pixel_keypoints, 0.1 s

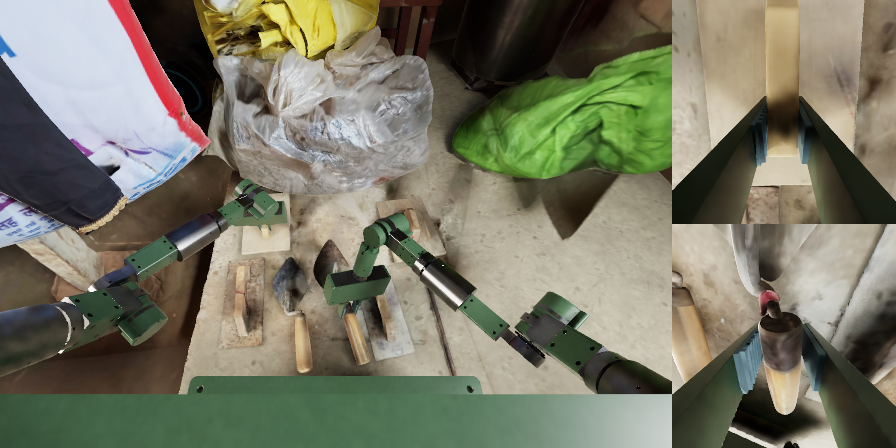R 31 235 867, -18 74 65, 93 -10 37, 32. L -225 7 1023, -4 31 95, 100 -7 6, 19. Base. Camera 875, 0 -58 -81

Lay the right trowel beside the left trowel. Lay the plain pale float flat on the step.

R522589502510632508516630494 L423484509433502508427502509 B500500500
